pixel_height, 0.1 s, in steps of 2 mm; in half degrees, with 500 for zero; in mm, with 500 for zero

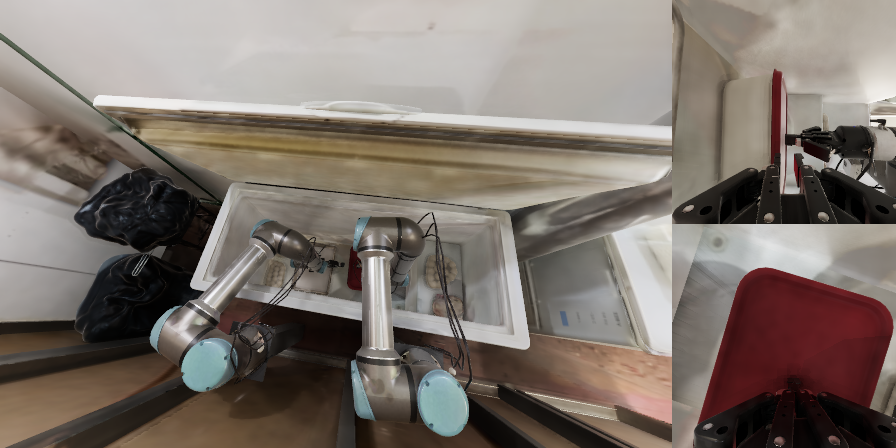R 86 1326 244, 0 100 0, -99 0 -17, 1. L -62 1324 258, 99 9 -6, 9 -100 0, 20. Camera 1448, -7 92 38, 100 8 0

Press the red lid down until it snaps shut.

R366267065500500500499 L342265062500500500514
